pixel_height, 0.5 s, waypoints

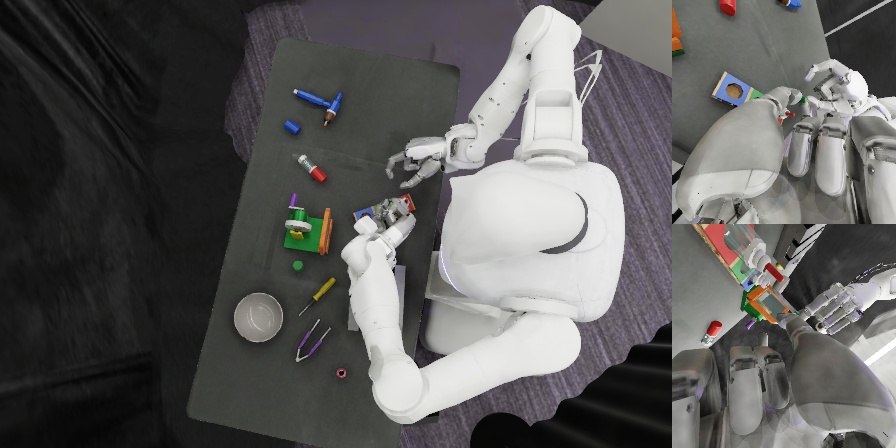R 169 1274 390, -57 51 -64, 75 0 -67, 29, tips -51 -70 198, -49 -107 196, -28 -72 101, -7 -73 95, 13 -82 86. L 143 1245 324, -13 34 93, 98 -7 16, 4, tips -42 83 189, -43 95 189, -26 75 101, -7 77 96, 12 80 85. Camera 1402, 0 98 21, 100 0 0

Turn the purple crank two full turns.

R397180128500500500503t500499500i500501500 L389201152503500496496t500499500i500500500
